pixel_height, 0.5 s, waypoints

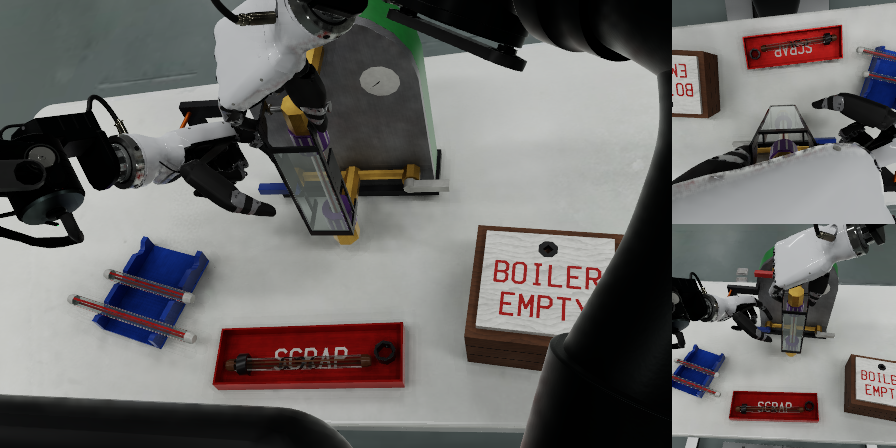R -143 436 418, -3 100 -8, -98 -1 18, 52, tips -42 116 190, -42 183 204, -49 122 152, -69 128 142, -89 134 133. L -199 558 451, 83 55 -13, 5 16 99, 71, tips 36 79 198, 39 179 209, 44 111 154, 66 116 149, 87 119 142. Camera 714, -18 81 56, 98 22 0

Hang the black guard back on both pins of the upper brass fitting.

R291117278500500500485t500500500i500501500m500500500 L250175180493489490514t500497500i500503499
